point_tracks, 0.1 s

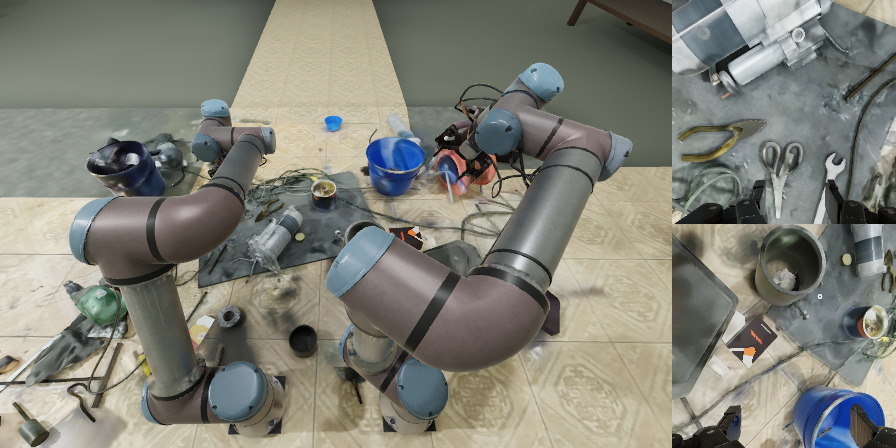R 318 -167 825, -23 33 92, -71 -71 8, 87. L -384 -141 1076, -11 63 77, -82 38 -43, 51. Camera 948, 0 -63 -77
0: (475.5, 140.8, 0.715)
1: (461.1, 178.7, 0.821)
2: (433.6, 152.8, 0.829)
10: (227.1, 160.4, 0.983)
11: (223.6, 189.2, 1.060)
12: (242.1, 183.1, 1.091)

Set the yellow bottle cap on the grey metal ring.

0: (475.6, 140.8, 0.715)
1: (461.2, 178.6, 0.821)
2: (433.7, 152.8, 0.829)
10: (240.1, 152.0, 0.921)
11: (233.2, 182.8, 0.997)
12: (252.9, 174.8, 1.035)
